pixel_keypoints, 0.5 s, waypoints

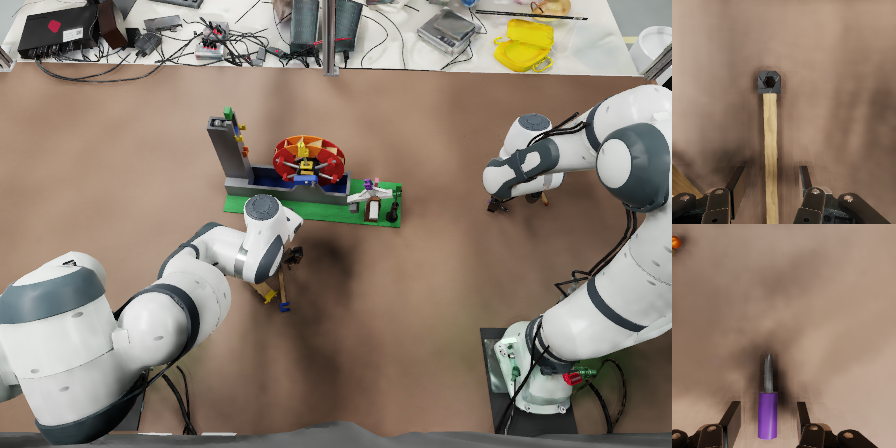R 485 -66 1245, 8 49 87, -48 78 -40, 47. L -157 119 1141, -2 44 90, 99 -13 9, 48. Camera 1092, 2 -44 -90

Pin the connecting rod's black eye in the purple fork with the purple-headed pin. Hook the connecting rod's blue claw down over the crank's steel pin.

R669433499660457498654478501 L439540498454562498433567499
